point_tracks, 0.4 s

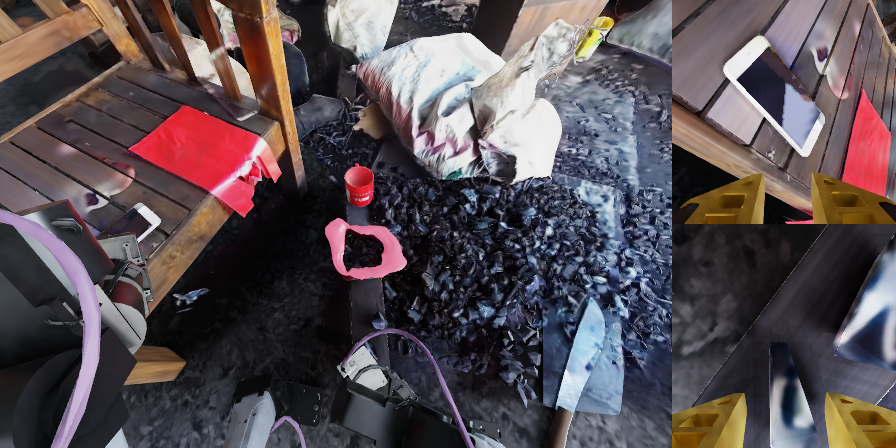R 73 329 519, -12 25 96, 79 -57 25, 36. L -293 48 336, -62 -20 76, -2 -96 -27, 20. Camera 700, -7 -47 -88
0: (392.0, 413.3, 0.404)
1: (361.8, 396.6, 0.512)
2: (382.5, 376.6, 0.526)
10: (106.8, 299.6, 0.245)
11: (108.8, 246.4, 0.331)
12: (116.6, 274.6, 0.342)

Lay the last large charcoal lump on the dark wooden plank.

0: (395.8, 415.8, 0.387)
1: (363.5, 398.5, 0.495)
2: (385.1, 377.5, 0.510)
10: (106.8, 299.8, 0.245)
11: (108.7, 246.6, 0.331)
12: (116.5, 274.8, 0.342)
